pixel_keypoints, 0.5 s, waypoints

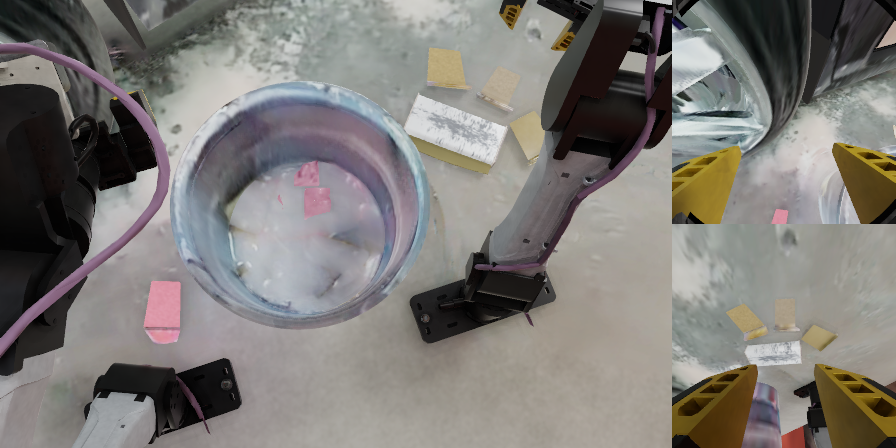R 265 -255 741, -11 39 92, 87 48 -10, 56. L -253 -101 545, -24 -61 75, 95 -29 8, 94. Camera 796, 1 -26 -96

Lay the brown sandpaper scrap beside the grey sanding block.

done
